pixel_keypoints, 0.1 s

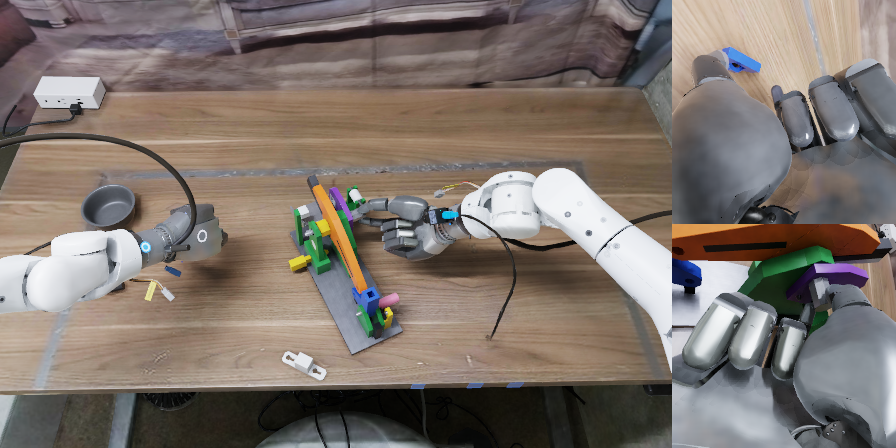R 47 -18 944, -98 -11 16, -6 -60 -80, 15, tips -39 -149 233, -39 -176 234, -14 -141 137, 7 -140 130, 21 -146 122. L -265 26 970, -42 -16 89, 83 -46 31, 57, tips -67 137 221, -66 206 221, -25 149 131, -6 151 126, 10 156 118. Camera 877, 0 -57 -82

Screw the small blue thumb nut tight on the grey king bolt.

R593496500526490494526480507t500501500i500501500m500500500r500500500l500500500 L370543500377508501336539499i500500500
